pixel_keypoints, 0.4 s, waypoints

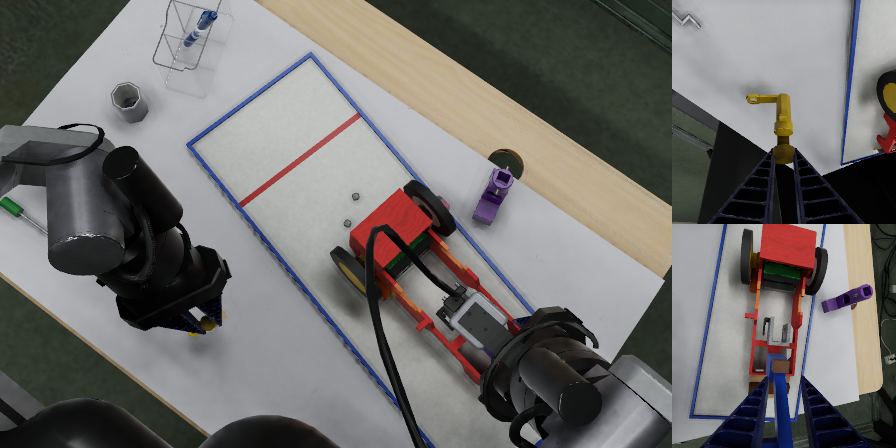R 186 121 1032, -17 -18 97, 64 -77 -3, 34. L -146 113 1090, 28 45 85, 89 -45 -6, 19. Camera 1197, 0 -24 -97

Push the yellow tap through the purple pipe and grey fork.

R691757488637705490664637478 L326624488387647494372654497
